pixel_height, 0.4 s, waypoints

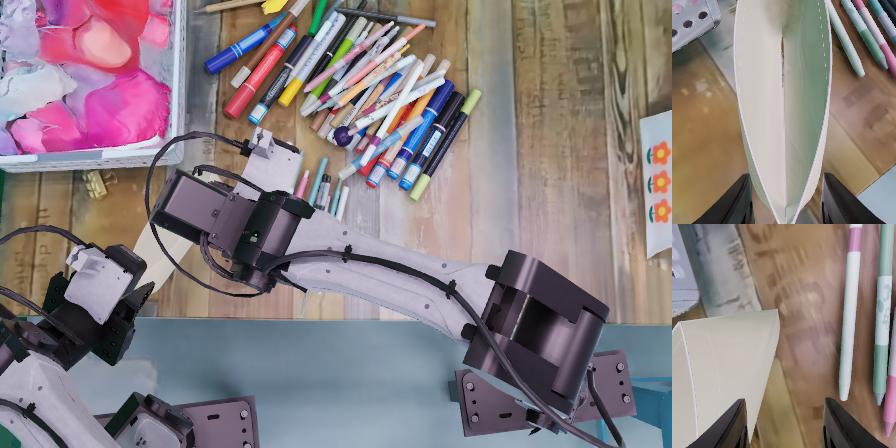R -120 950 196, -25 91 34, 89 35 -28, 38. L -234 958 119, 41 70 58, 82 -1 -57, 34. Camera 1044, 0 98 19, 100 0 0

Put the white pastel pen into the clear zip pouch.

R242220070501500492499 L133282086500500500489
